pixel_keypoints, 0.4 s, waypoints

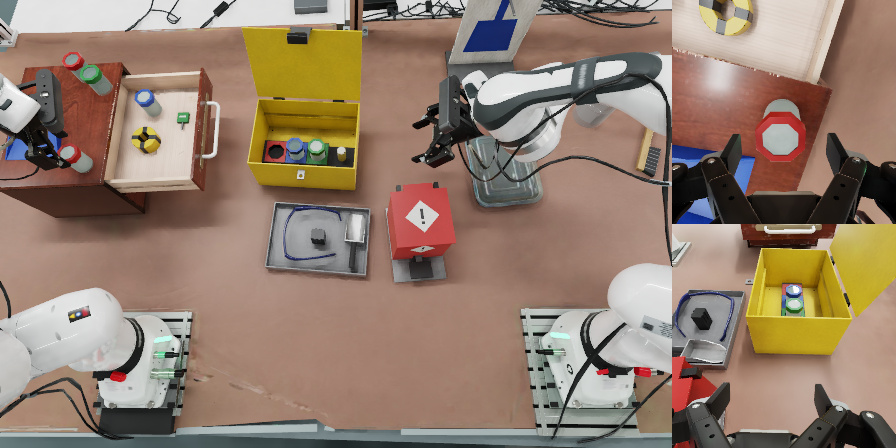R 188 -194 973, -66 18 73, 9 -95 31, 88. L -595 -160 879, 4 31 95, 28 91 -31, 75. Camera 1038, -5 -32 -95

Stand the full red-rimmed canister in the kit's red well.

R621355500576409501578354499 L196354529239427523236370526
